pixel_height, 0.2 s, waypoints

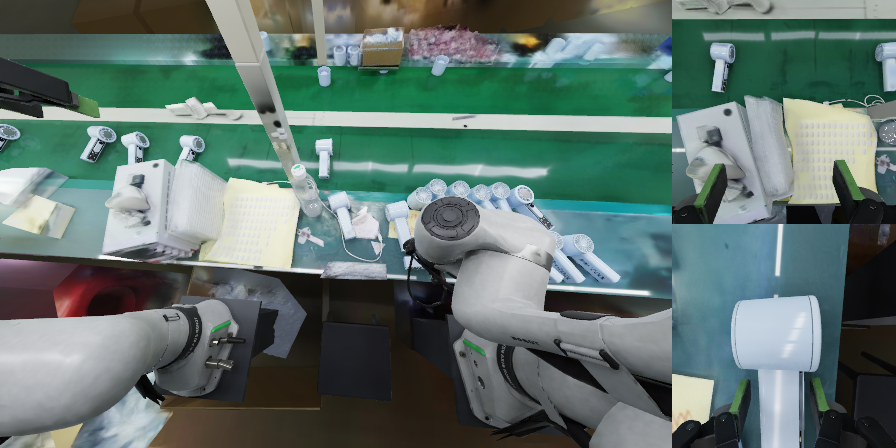R 259 574 93, 32 95 -2, 3 -3 -100, 57. L -426 208 273, 2 88 48, 100 0 -4, 91. Camera 597, -3 94 35, 100 3 0

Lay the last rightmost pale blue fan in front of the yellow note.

R433261032500500500499
